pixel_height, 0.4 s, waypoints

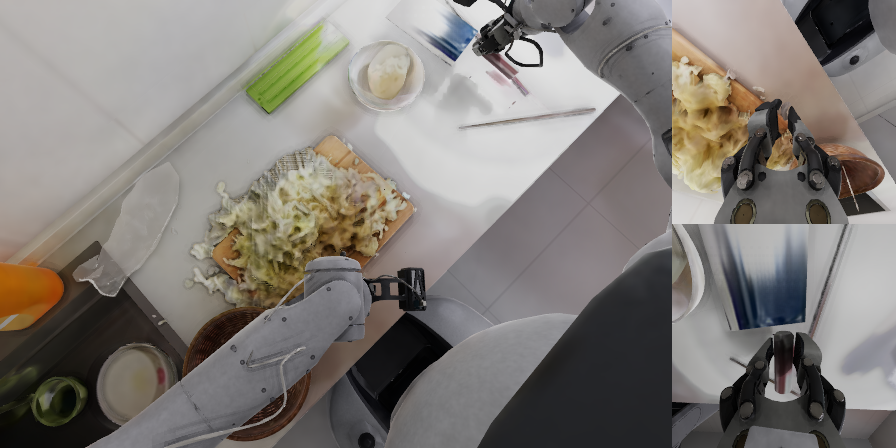R 302 794 533, -24 95 22, 70 1 71, 29. L 43 797 14, 19 98 2, 4 1 -100, 8. Camera 1064, 0 98 20, 100 0 0

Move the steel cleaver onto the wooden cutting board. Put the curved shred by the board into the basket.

R484058322502465500471 L308337299503471493492
